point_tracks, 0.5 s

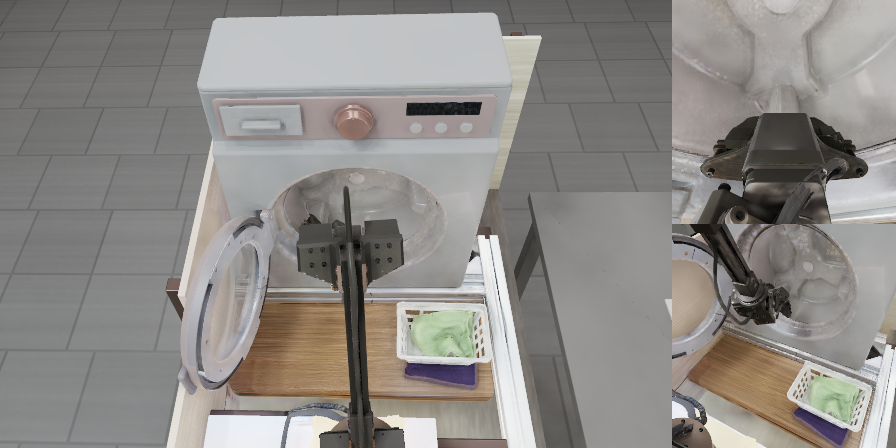R -22 4 983, -26 -44 86, 79 41 46, 44. Camera 927, -4 -60 -80
0: (342.3, 261.9, 0.880)
1: (307.5, 218.6, 0.969)
2: (337.8, 234.2, 0.998)

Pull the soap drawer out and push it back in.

0: (347.8, 278.0, 0.836)
1: (311.5, 229.7, 0.923)
2: (342.1, 246.4, 0.953)
